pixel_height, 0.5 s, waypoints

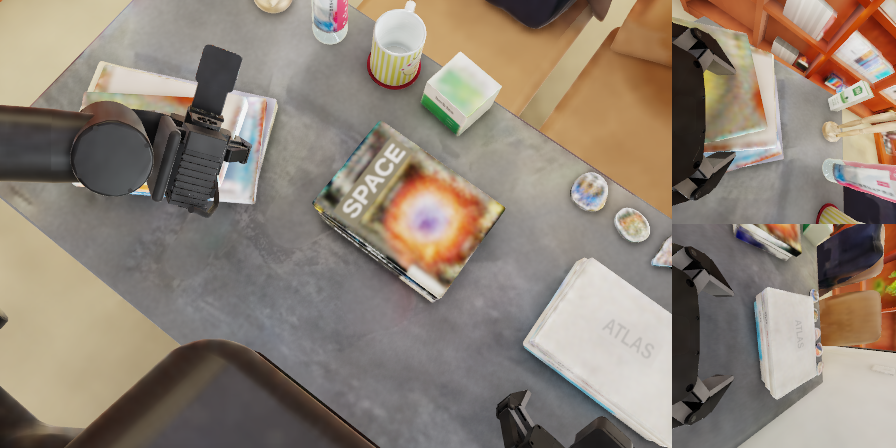R 288 830 -45, 50 73 47, 71 -3 -70, 107. L -200 815 354, -21 81 55, 92 35 -17, 107. Camera 907, 0 97 26, 100 0 0

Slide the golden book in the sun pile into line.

R559424077499500500500 L175106129501499500500
